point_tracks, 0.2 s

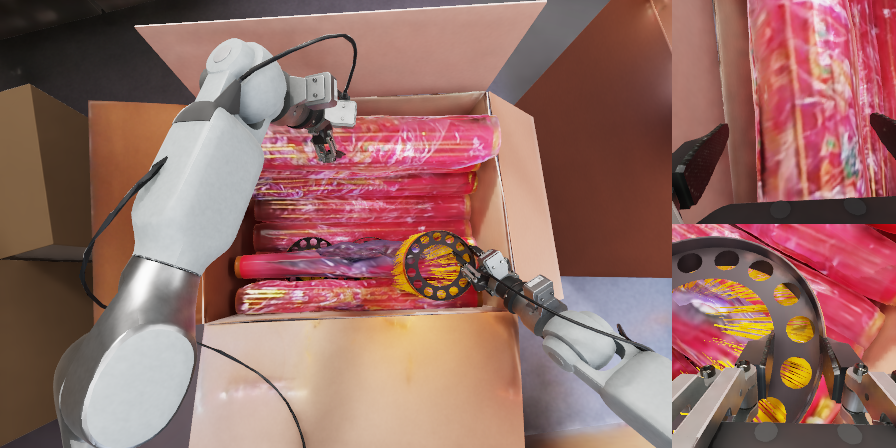R 299 63 797, -31 -43 85, 84 -55 3, 34. L 17 -197 694, 42 -6 91, -1 100 7, 100. Camera 1506, -5 -14 -99
0: (497.0, 279.1, 0.695)
1: (451.5, 256.6, 0.796)
2: (470.2, 244.2, 0.798)
10: (317.0, 116.3, 0.585)
11: (343.7, 158.8, 0.698)
12: (344.6, 100.3, 0.690)

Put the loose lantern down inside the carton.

0: (496.6, 279.0, 0.697)
1: (457.1, 253.0, 0.799)
2: (464.0, 248.4, 0.799)
10: (317.1, 116.3, 0.585)
11: (343.7, 159.0, 0.698)
12: (344.7, 100.2, 0.690)
